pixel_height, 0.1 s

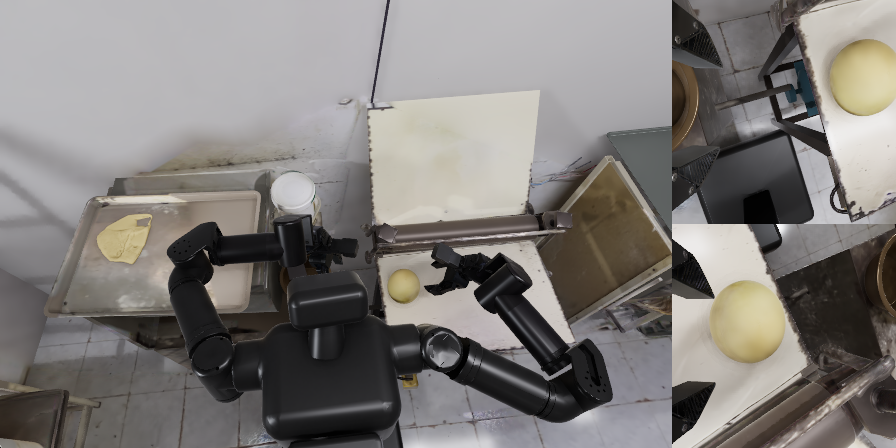R 285 1146 498, -40 88 28, 40 -11 91, 75. L -26 1146 513, 29 96 -6, -24 2 -97, 71. Camera 1286, -2 85 53, 100 2 0

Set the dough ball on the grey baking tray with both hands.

R429277126492477489495 L350282100496486482501
